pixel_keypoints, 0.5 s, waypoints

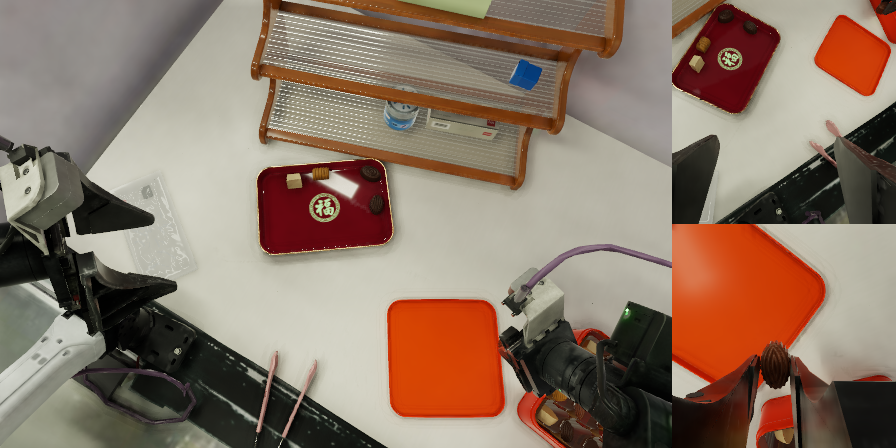R 252 174 617, -33 -21 92, 82 -55 16, 22. L -193 27 451, 84 -19 51, 46 76 -46, 86. Camera 761, 0 -27 -96

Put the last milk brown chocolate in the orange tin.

R851828461767739483792733474 L179583500332601500305482500
